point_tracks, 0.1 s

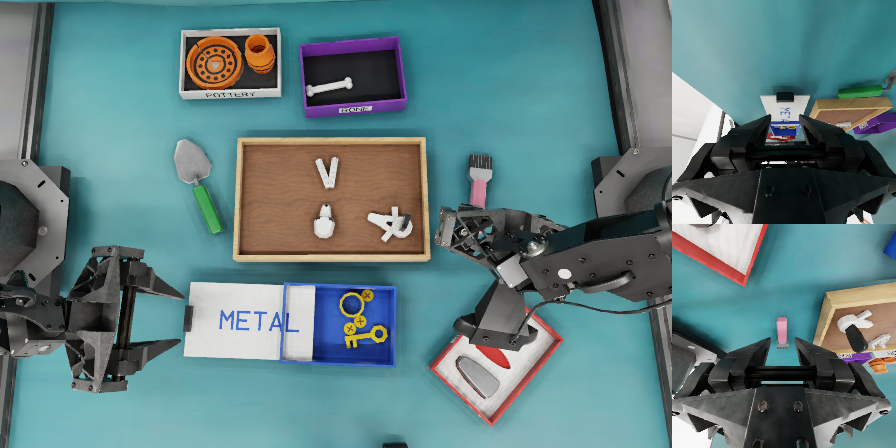R 199 -2 634, 4 -20 98, -99 -15 1, 40. L -204 115 575, 50 20 84, 4 -98 20, 47. Camera 673, 0 -20 -98
0: (514.0, 243.8, 0.516)
1: (506.6, 225.6, 0.634)
2: (462.4, 218.7, 0.634)
10: (72.7, 315.2, 0.474)
11: (171.4, 290.7, 0.582)
12: (165.1, 347.1, 0.569)

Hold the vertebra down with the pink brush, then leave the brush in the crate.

0: (510.5, 237.9, 0.523)
1: (507.0, 218.6, 0.639)
2: (462.6, 212.3, 0.641)
10: (72.6, 315.2, 0.475)
11: (171.4, 290.6, 0.582)
12: (165.1, 347.0, 0.569)
